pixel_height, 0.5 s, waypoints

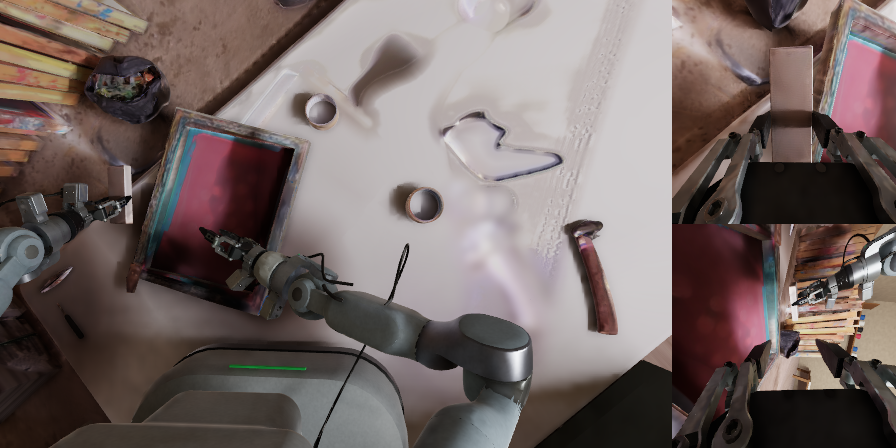R -342 919 22, -82 34 45, -36 -93 5, 64. L -612 1000 107, 17 89 43, 98 -19 1, 50. Camera 1147, -7 100 4, 100 7 0

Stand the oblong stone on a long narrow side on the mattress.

R208226220500500500501 L152207170512567491483
